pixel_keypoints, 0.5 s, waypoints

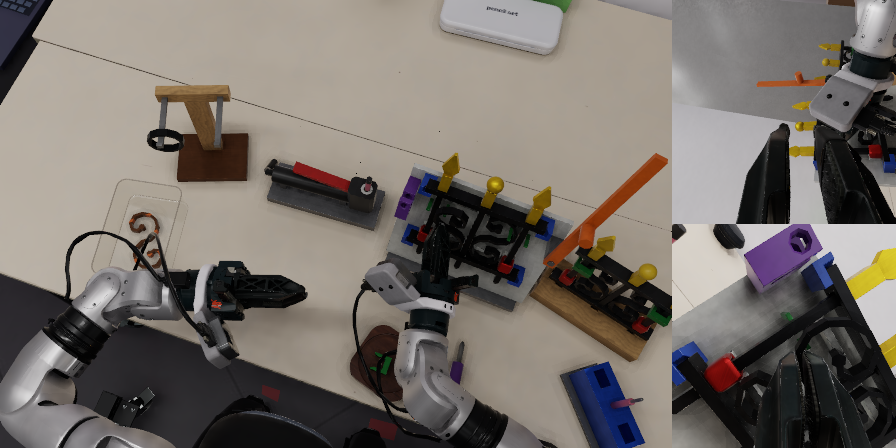R 134 11 826, 16 -92 35, 52 -22 -82, 4. L -46 78 725, 99 0 -17, 16 44 89, 15. Camera 922, 0 -36 -93

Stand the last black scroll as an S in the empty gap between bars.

R593645499598515502608510507 L361599500463608497458594503
